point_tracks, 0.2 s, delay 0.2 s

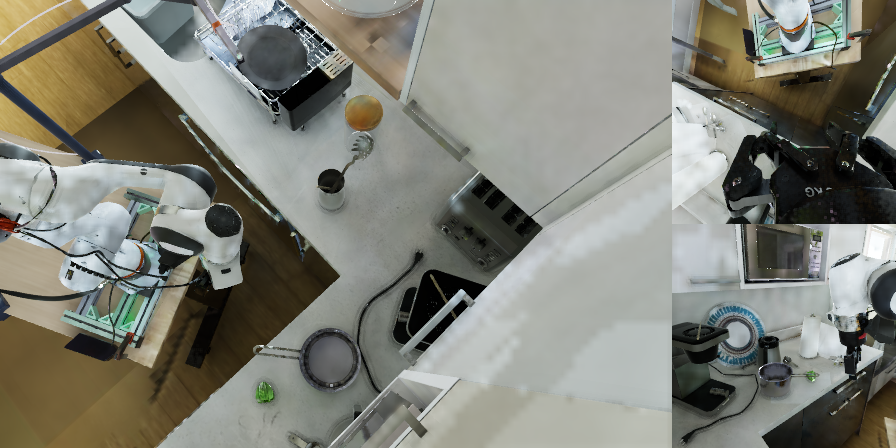R -312 130 1192, -28 40 87, 41 -78 48, 87. Camera 1450, 0 -28 -96
0: (217.2, 259.1, 1.087)
1: (203.5, 292.3, 1.166)
2: (225.7, 257.8, 1.218)

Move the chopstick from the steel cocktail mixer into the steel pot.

0: (231.5, 243.9, 1.098)
1: (223.4, 278.7, 1.181)
2: (236.6, 243.9, 1.227)
